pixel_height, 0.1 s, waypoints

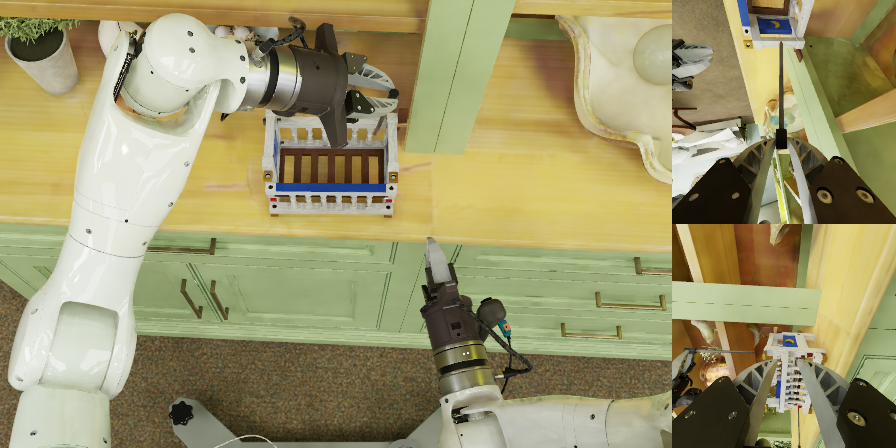R 139 958 378, -18 1 98, 4 100 0, 22. L 65 730 492, 81 54 22, -12 -21 97, 12. Camera 1048, 0 92 40, 100 0 0

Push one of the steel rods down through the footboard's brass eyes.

R430248090500500501500 L397110310482490489488
